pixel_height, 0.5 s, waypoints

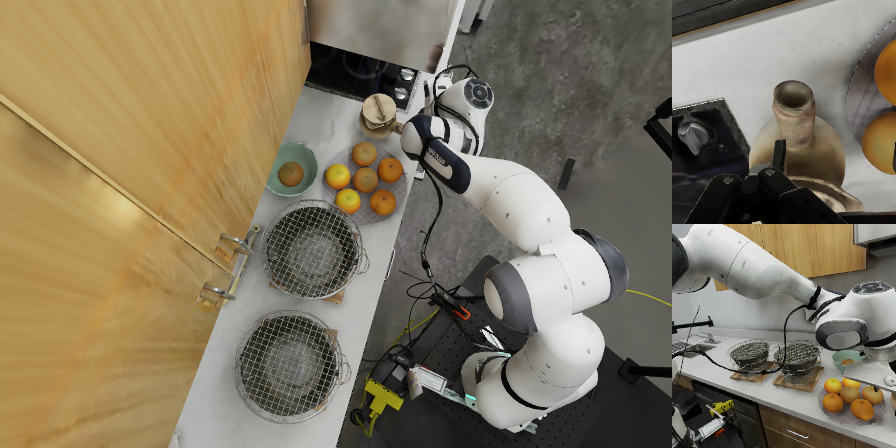R 207 1176 593, -24 95 22, -55 5 -83, 71. Camera 1510, 0 96 27, 100 0 0

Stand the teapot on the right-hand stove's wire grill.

R408123309500493507499
